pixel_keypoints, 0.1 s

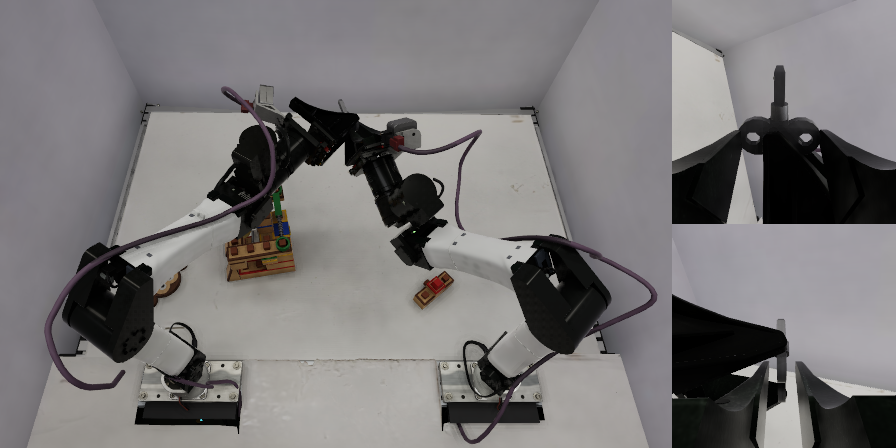R 29 -176 820, -37 -92 14, 89 -30 34, 22. L 14 -178 815, 61 -70 38, 27 -27 -92, 65. Camera 965, 1 -49 -87

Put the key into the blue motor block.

R540447499507362500524355498 L467420500511347524504365478
